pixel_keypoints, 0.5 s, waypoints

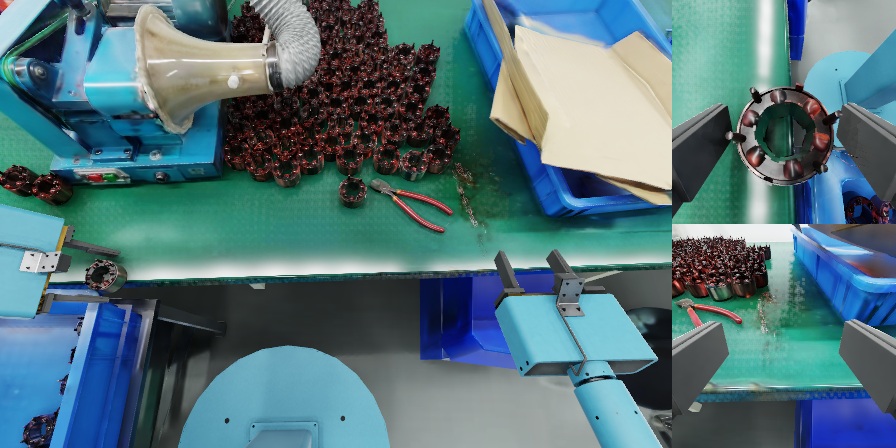R 283 55 487, -3 -72 70, 100 -2 2, 72. L -370 82 526, 63 28 72, 1 93 -36, 67. Camera 550, 1 -37 -93

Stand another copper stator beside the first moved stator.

R734672500660557500722555500 L167555500265598514273556486
